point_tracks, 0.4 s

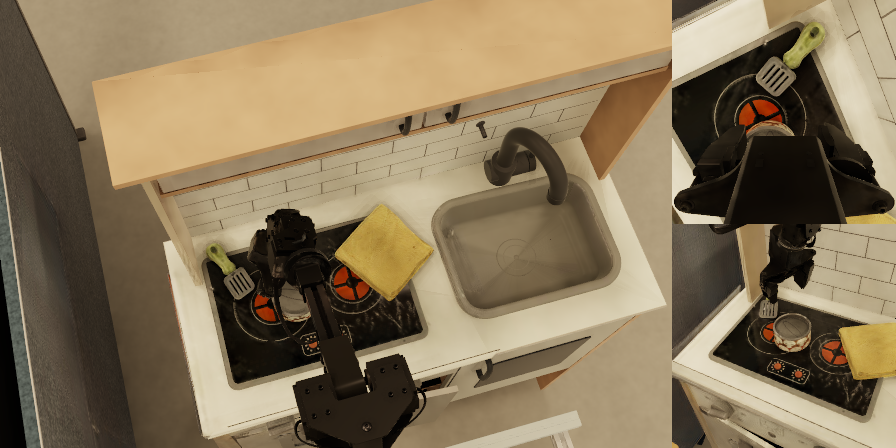R -86 55 1087, -26 29 92, 17 -93 34, 56. Camera 1123, 0 -36 -93
0: (288.7, 241.3, 0.976)
1: (263.8, 294.1, 1.074)
2: (275.3, 239.0, 1.099)

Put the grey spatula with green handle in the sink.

0: (273.8, 245.0, 0.991)
1: (243.9, 286.7, 1.092)
2: (263.5, 241.4, 1.114)
